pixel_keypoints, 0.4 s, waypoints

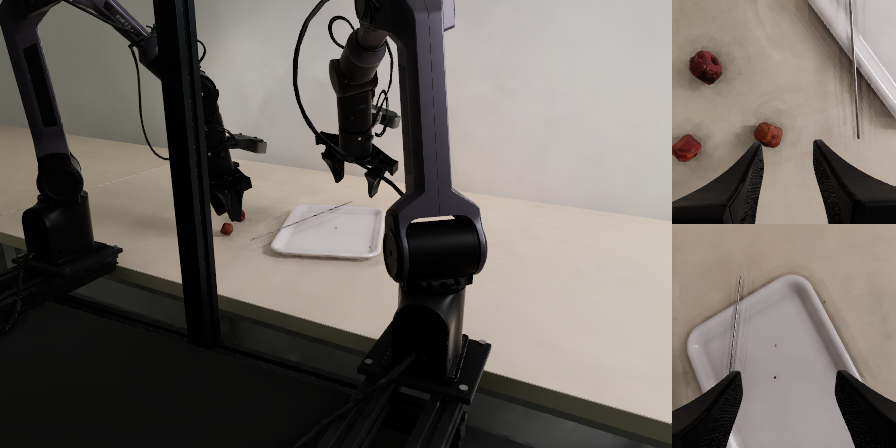R 38 -79 1016, 4 69 72, 82 39 -42, 69. L -198 -26 999, 13 87 48, 71 25 -66, 37. Camera 380, 0 -94 -35

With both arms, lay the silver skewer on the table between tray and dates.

R502369551490438538518458542 L394381470418476480402469471
